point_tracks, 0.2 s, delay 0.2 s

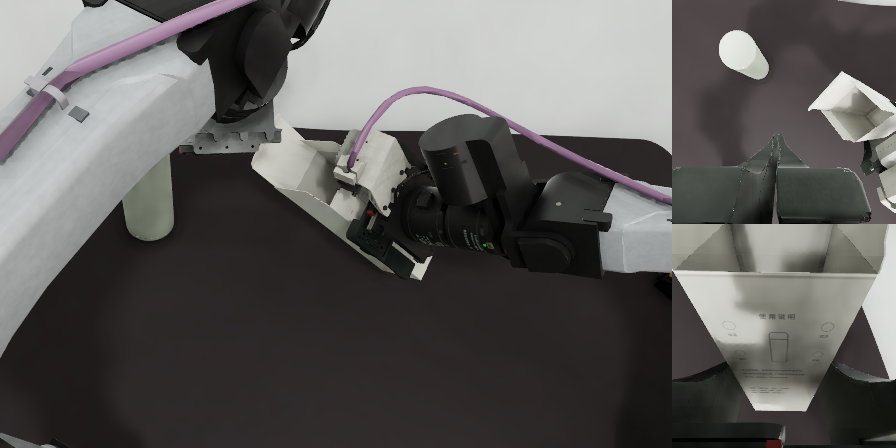R 49 -2 720, -65 -10 75, 43 -87 25, 66. L -107 -76 558, -27 -8 96, 96 -7 26, 0. Camera 687, 17 -59 -79
0: (461.3, 234.1, 0.630)
1: (362.8, 254.8, 0.710)
2: (393.2, 190.1, 0.731)
10: (231.0, 130.2, 0.443)
11: (227.9, 139.0, 0.560)
12: (205.4, 139.7, 0.555)

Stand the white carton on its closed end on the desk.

0: (442.5, 271.6, 0.637)
1: (345.9, 253.0, 0.716)
2: (395.7, 205.3, 0.735)
10: (230.6, 130.4, 0.443)
11: (227.6, 139.3, 0.561)
12: (205.1, 140.0, 0.555)
